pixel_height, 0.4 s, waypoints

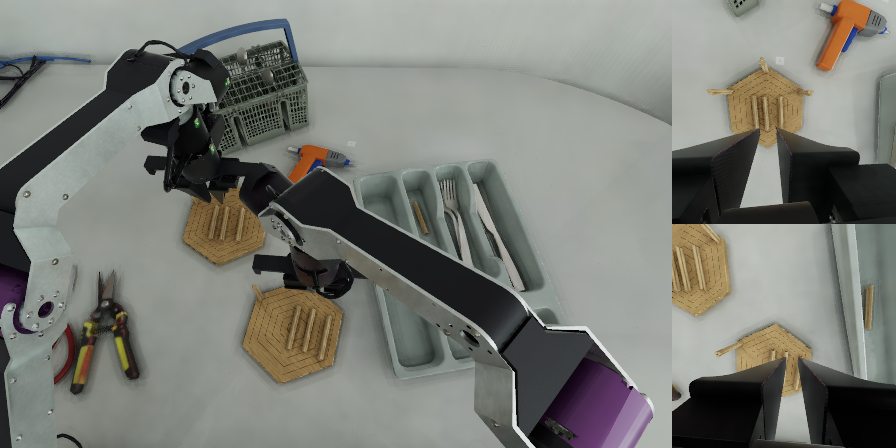R -25 542 184, -1 100 1, 100 1 -8, 16. L -202 525 336, 0 100 0, 100 0 -8, 17. Camera 634, 0 88 48, 100 0 0

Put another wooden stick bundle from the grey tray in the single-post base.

R389241092499483499499 L179193123500498500500
